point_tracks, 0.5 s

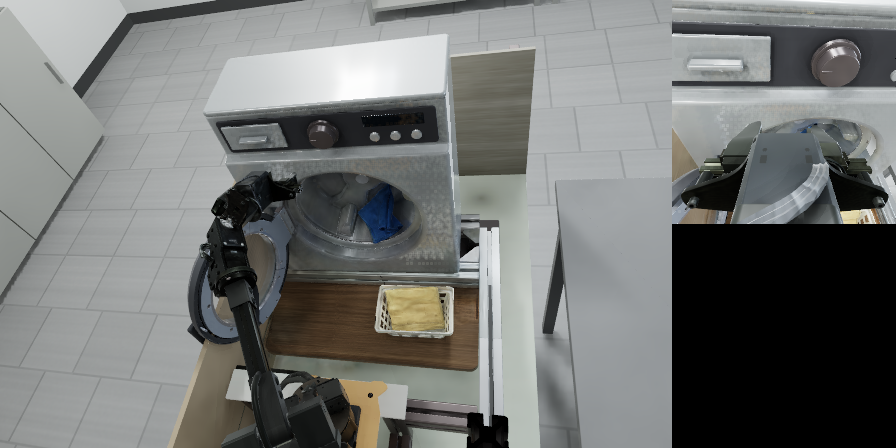R -85 -66 752, 35 -48 80, 92 1 -39, 37. Camera 927, -24 -60 -77
0: (239.6, 217.9, 0.656)
1: (263.3, 180.5, 0.763)
2: (296.4, 179.7, 0.741)

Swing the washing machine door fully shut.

0: (196.8, 228.2, 0.658)
1: (230.7, 201.2, 0.771)
2: (255.6, 199.4, 0.754)
